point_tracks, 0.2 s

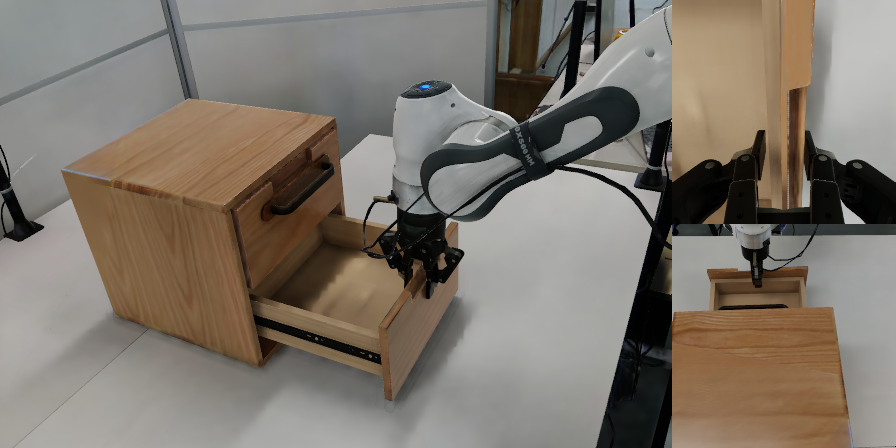R 137 104 1007, 5 83 55, 87 24 -43, 34. Camera 765, -9 -84 -53
0: (421.2, 226.8, 0.941)
1: (404.0, 282.7, 1.018)
2: (434.4, 291.9, 0.995)

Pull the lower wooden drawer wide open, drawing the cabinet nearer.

0: (423.6, 226.1, 0.938)
1: (407.1, 282.6, 1.015)
2: (437.8, 291.4, 0.992)
